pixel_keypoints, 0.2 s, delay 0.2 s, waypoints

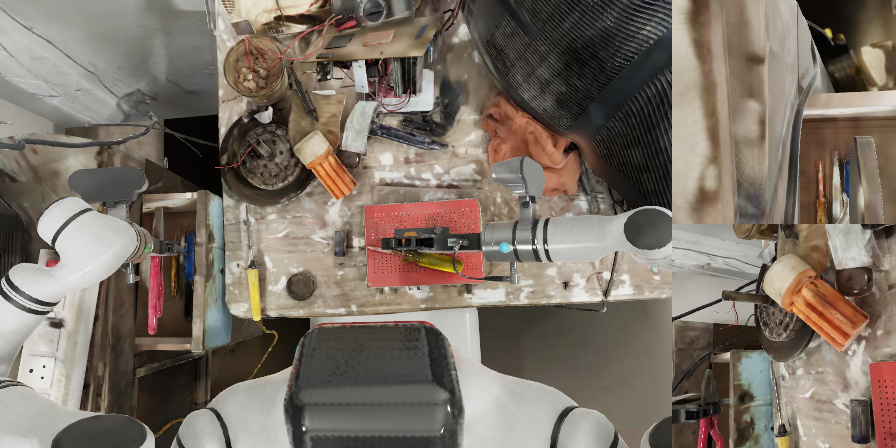R 104 34 716, -78 6 63, 63 10 77, 59. L -322 48 816, -14 12 98, 99 0 14, 15. Camera 855, -13 -12 -98

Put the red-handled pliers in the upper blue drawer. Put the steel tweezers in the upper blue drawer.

R718514446626518487658523474 L328537614348543597337543600
